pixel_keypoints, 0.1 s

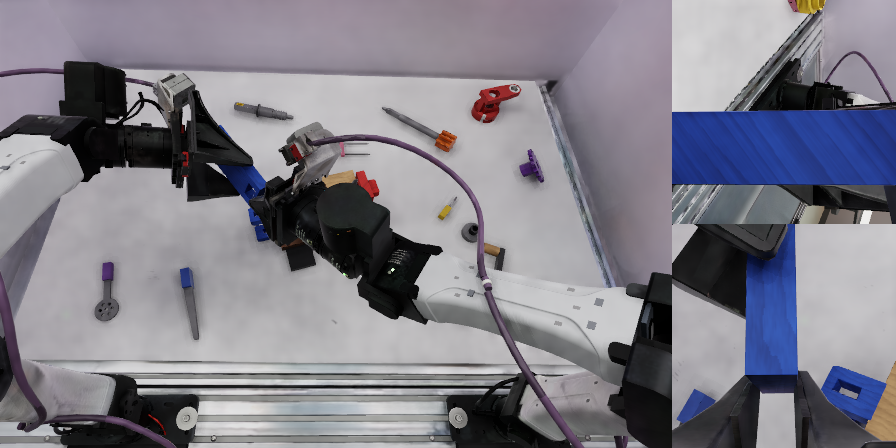R -111 -37 559, -73 -54 42, 67 -49 56, 16. L -146 -76 563, 90 -3 44, 39 -39 -83, 87. Camera 704, 3 -46 -89

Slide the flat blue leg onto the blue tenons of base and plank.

R483530498419465506430457490 L314424493411400498399452492
